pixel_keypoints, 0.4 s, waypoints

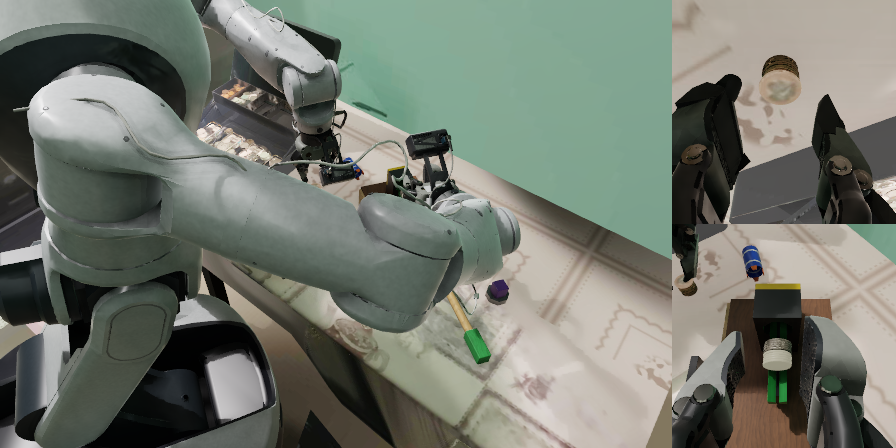R 152 -87 983, -26 -44 86, 96 -21 19, 34. L -47 -103 1162, 0 67 74, -93 27 -24, 40. Camera 844, 0 -67 -74

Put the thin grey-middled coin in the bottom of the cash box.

R607469500565436500593428501 L477379518466446516492435517
